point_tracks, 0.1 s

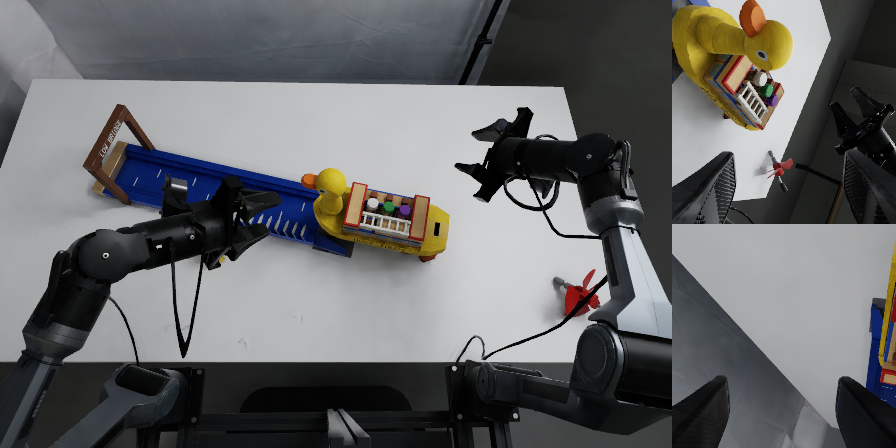R 242 -127 723, -45 -22 87, -46 89 -1, 57. L -105 -13 597, 72 -23 65, 36 -68 -64, 59. Camera 851, 2 -38 -92
0: (530.3, 158.0, 0.619)
1: (482.1, 133.2, 0.723)
2: (462.3, 171.8, 0.722)
10: (185.5, 235.2, 0.519)
11: (271.3, 195.7, 0.572)
12: (257.9, 233.0, 0.622)

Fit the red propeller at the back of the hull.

0: (551.1, 163.7, 0.615)
1: (505.8, 136.5, 0.721)
2: (484.6, 174.9, 0.726)
10: (185.6, 235.2, 0.518)
11: (271.4, 195.6, 0.571)
12: (258.0, 233.1, 0.622)
